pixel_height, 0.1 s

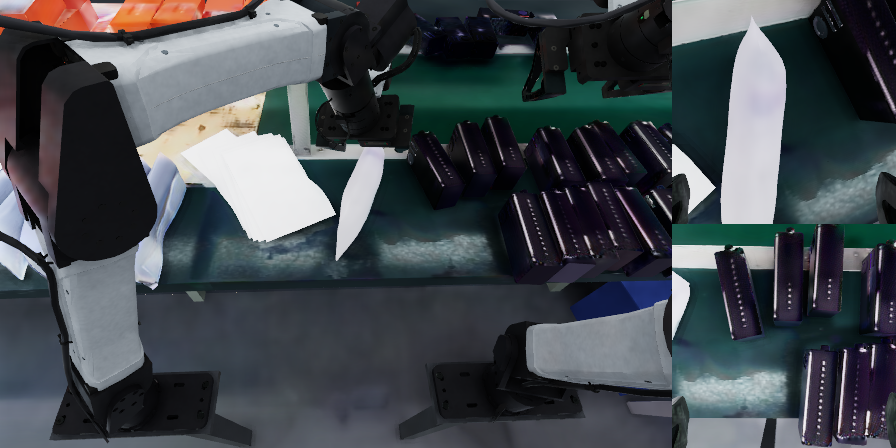R 286 244 372, -2 87 49, 100 -1 6, 98. L 64 388 429, 29 89 34, 95 -21 -24, 92. Camera 549, 2 82 57, 100 -2 0

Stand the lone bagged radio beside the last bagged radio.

L367166114490503520493
